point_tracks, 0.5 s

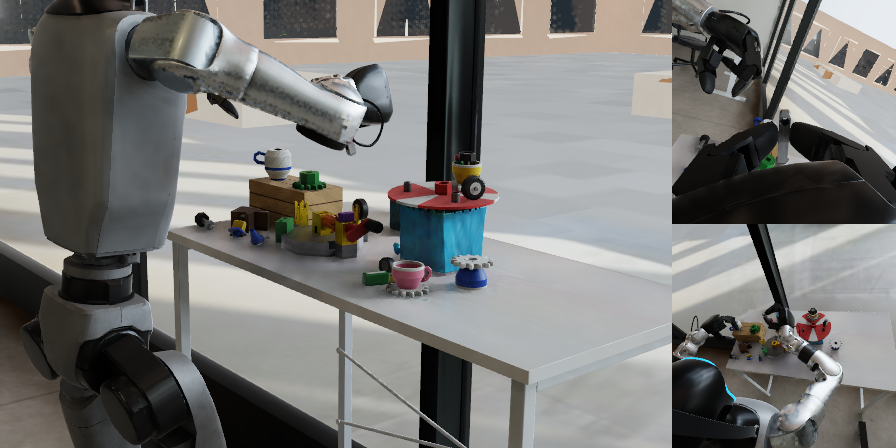R 3 -202 1450, -49 -18 85, 81 -45 37, 8, tips -24 73 122, -22 87 115, -53 38 50. L -137 -184 1522, 35 89 -29, 93 -31 17, 36, tips 22 60 122, 25 101 125, 50 39 48. Camera 372, 1 -97 -22
0: (380.2, 96.6, 1.348)
1: (330.6, 95.2, 1.445)
2: (345.6, 87.7, 1.455)
3: (-0.024, 0.073, 0.122)
4: (-0.022, 0.087, 0.115)
5: (-0.053, 0.038, 0.050)
10: (226.3, 46.1, 1.557)
11: (266.7, 103.9, 1.527)
12: (233.3, 114.1, 1.517)
13: (0.022, 0.060, 0.122)
14: (0.025, 0.101, 0.125)
15: (0.050, 0.039, 0.048)

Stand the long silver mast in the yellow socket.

0: (371.0, 134.6, 1.362)
1: (318.4, 132.6, 1.454)
2: (329.2, 130.7, 1.465)
10: (226.3, 46.1, 1.557)
11: (268.8, 103.3, 1.527)
12: (231.3, 114.7, 1.517)
